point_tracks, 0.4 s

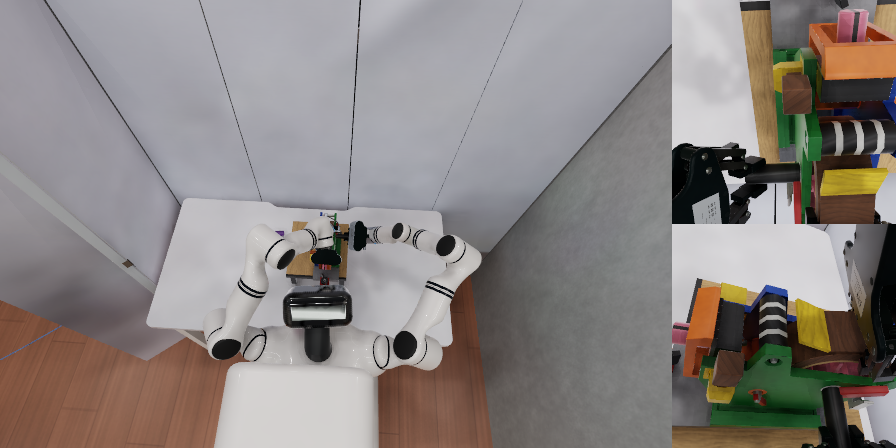R 44 47 1384, -51 6 86, 6 -99 11, 17. L -30 14 1354, 3 -5 100, -100 -7 3, 40. Camera 1465, 0 -48 -88
0: (366.3, 235.6, 1.282)
1: (347.3, 241.6, 1.382)
2: (347.9, 231.8, 1.386)
10: (325.9, 230.1, 1.234)
11: (319.8, 227.3, 1.355)
12: (336.1, 228.4, 1.353)

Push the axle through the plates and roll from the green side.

0: (366.2, 231.4, 1.283)
1: (347.1, 240.5, 1.380)
2: (347.6, 232.1, 1.387)
10: (325.9, 230.1, 1.234)
11: (325.2, 227.7, 1.354)
12: (330.6, 228.1, 1.354)
